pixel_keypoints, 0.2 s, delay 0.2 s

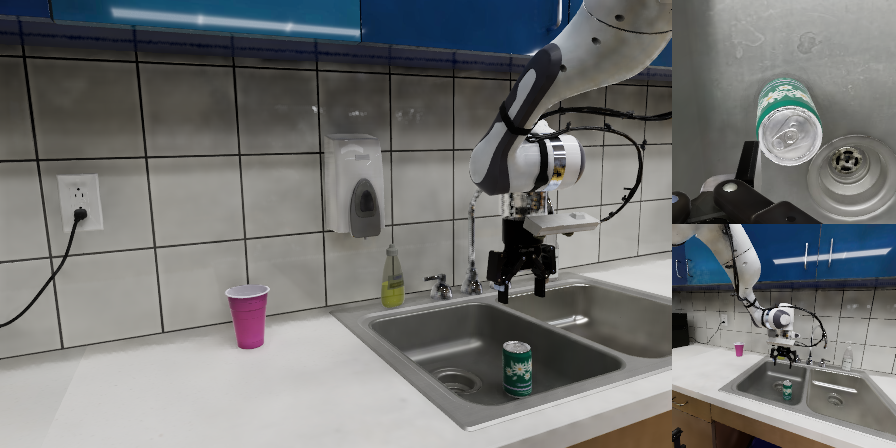R 368 151 848, 4 99 12, -94 8 -34, 88. Camera 373, -4 -99 -14

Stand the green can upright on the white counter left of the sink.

R682551550700630550660642551
